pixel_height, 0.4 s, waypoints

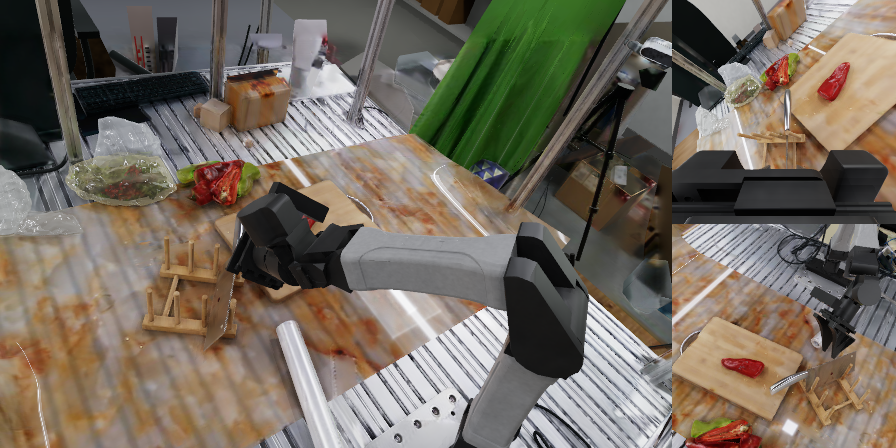R -21 596 468, -33 65 69, 91 42 5, 39. Camera 726, 16 69 71, 97 -23 0

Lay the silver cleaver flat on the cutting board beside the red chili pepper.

R230267082499503499501
